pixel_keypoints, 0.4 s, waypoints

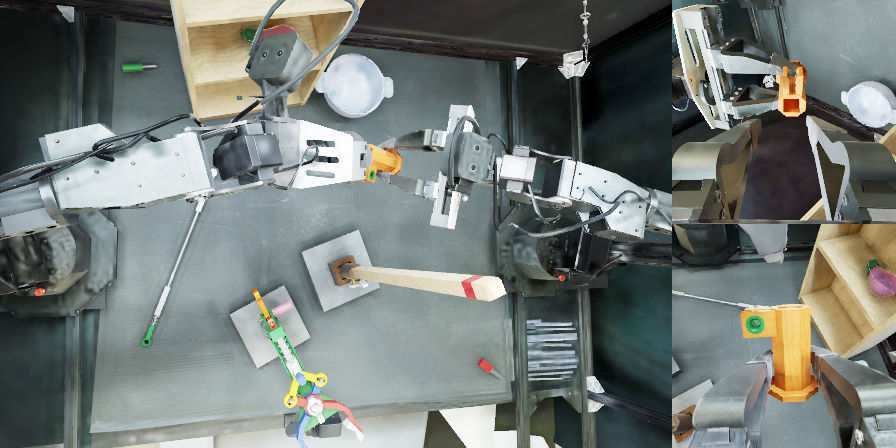R 63 -85 599, -92 -17 36, 18 -98 -2, 26. L 17 -80 530, 62 -19 76, -78 -15 60, 37. Camera 850, 26 -7 -96

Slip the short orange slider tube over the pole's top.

R644413487549405485556368485 L440414510491400513531405510
